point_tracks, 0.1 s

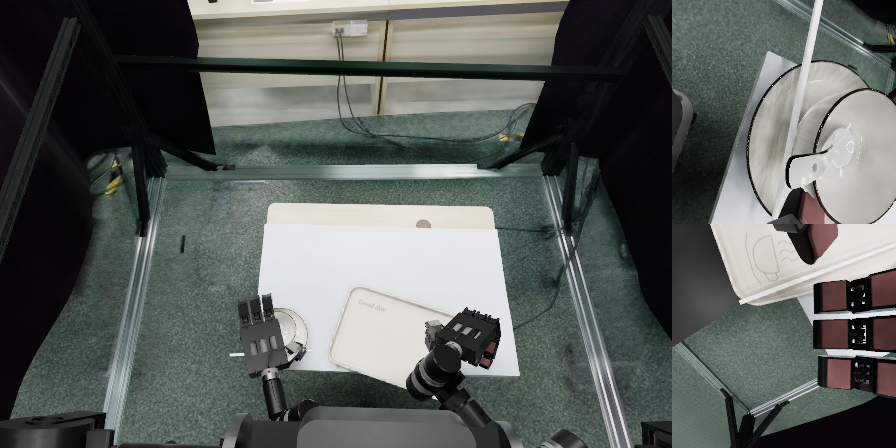R 339 360 1413, -22 -3 98, 95 21 22, 32, tips -22 93 160, -36 123 152, -39 144 129, -36 164 103. L -160 340 1486, 62 -38 69, 78 24 -58, 118, tips -32 -92 163, 55 -217 211, 51 -244 186, 49 -261 153. Camera 1524, 0 -49 -87
0: (478.8, 366.2, 1.296)
1: (449.4, 351.6, 1.407)
2: (466.0, 354.5, 1.418)
3: (-0.022, 0.093, 0.160)
4: (-0.036, 0.123, 0.152)
5: (-0.039, 0.144, 0.129)
6: (-0.036, 0.164, 0.103)
10: (251.2, 363.1, 1.404)
11: (298.7, 348.8, 1.447)
12: (264.9, 331.5, 1.526)
13: (-0.032, -0.092, 0.163)
14: (0.055, -0.217, 0.211)
15: (0.051, -0.244, 0.186)
16: (0.049, -0.261, 0.153)

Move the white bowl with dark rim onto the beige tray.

0: (478.8, 366.3, 1.296)
1: (449.5, 351.6, 1.407)
2: (465.8, 354.5, 1.418)
4: (-0.037, 0.123, 0.152)
5: (-0.039, 0.144, 0.128)
10: (251.3, 363.0, 1.404)
11: (298.6, 348.6, 1.447)
12: (265.2, 331.5, 1.526)
13: (-0.032, -0.093, 0.163)
